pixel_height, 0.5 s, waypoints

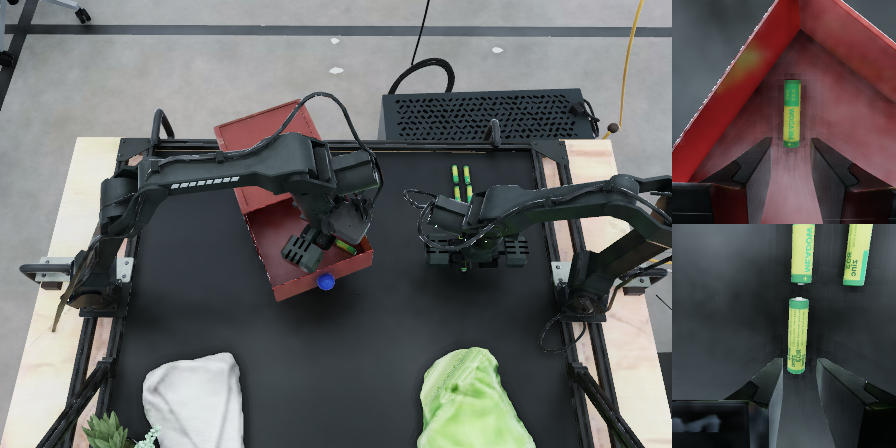R 255 1012 379, -1 100 0, 100 1 -1, 19. L -7 856 374, 24 97 -6, -51 7 -86, 21. Camera 1037, -1 91 42, 100 1 0

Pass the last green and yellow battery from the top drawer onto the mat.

R465260055500500512501 L337241162500500500501
